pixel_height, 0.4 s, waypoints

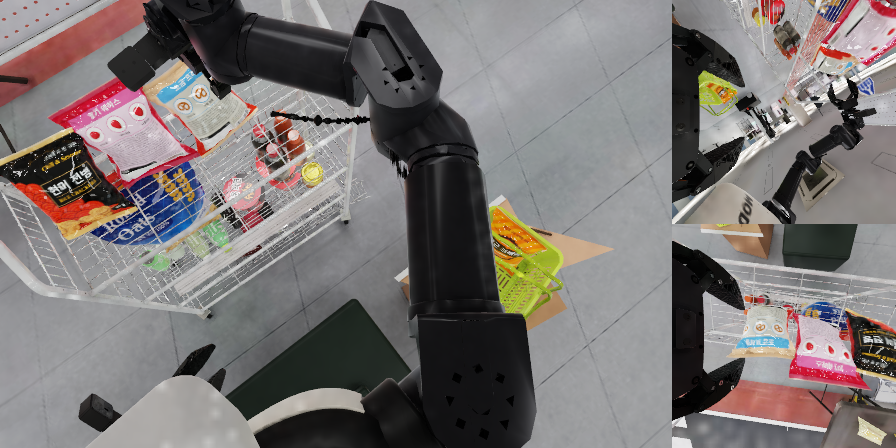R -261 762 466, -20 96 18, -67 -27 69, 91. L -200 822 -45, 64 -4 77, 42 -82 -39, 94. Camera 936, 0 97 22, 100 0 0

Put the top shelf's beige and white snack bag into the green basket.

R192072175501496499501
